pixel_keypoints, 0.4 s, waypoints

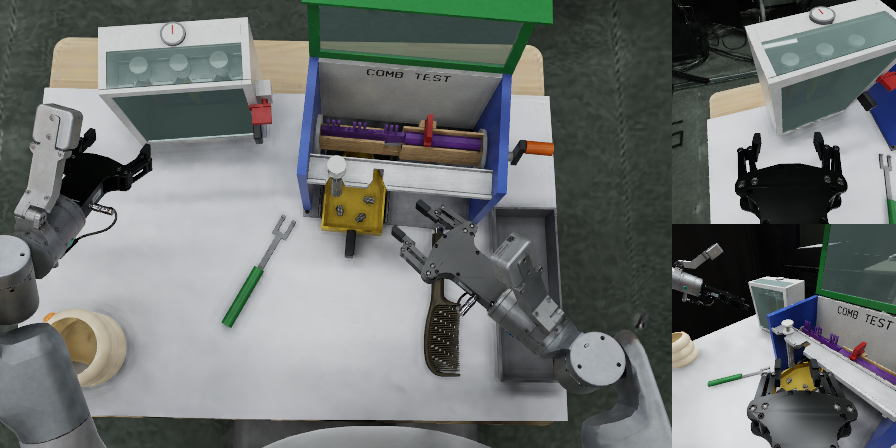R 97 0 848, -73 -62 28, 68 -69 22, 38. L -289 -101 907, 22 -64 74, 96 27 -5, 69. Camera 1036, 0 -22 -98

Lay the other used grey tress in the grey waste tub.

R615544511521485503552428499
